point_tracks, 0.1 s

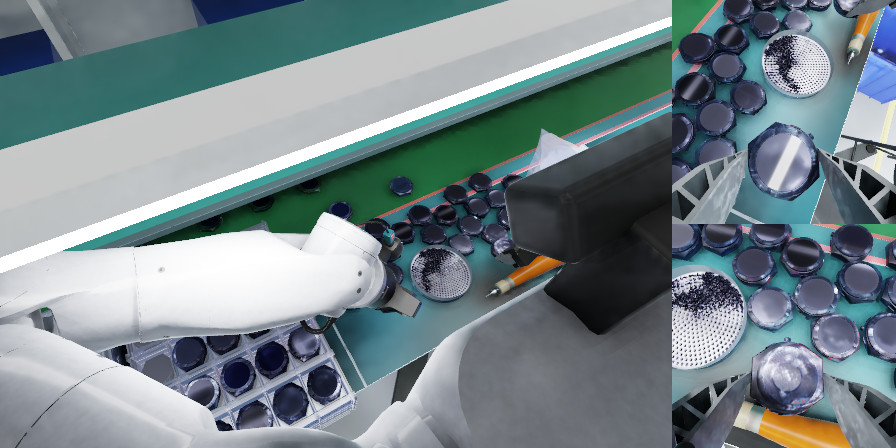R 338 49 778, -28 28 92, 74 -55 39, 54. L 87 120 660, 36 28 89, 79 41 -45, 54. Camera 727, 0 -58 -82
0: (556.5, 233.4, 0.668)
1: (497.2, 260.1, 0.763)
2: (518.5, 238.3, 0.792)
10: (367.4, 285.9, 0.553)
11: (407.5, 307.1, 0.643)
12: (369.9, 285.2, 0.676)

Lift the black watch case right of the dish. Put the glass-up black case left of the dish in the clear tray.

0: (557.0, 232.8, 0.666)
1: (503.4, 253.5, 0.770)
2: (513.2, 243.5, 0.783)
10: (365.4, 284.1, 0.549)
11: (395.8, 299.4, 0.648)
12: (379.3, 289.5, 0.663)
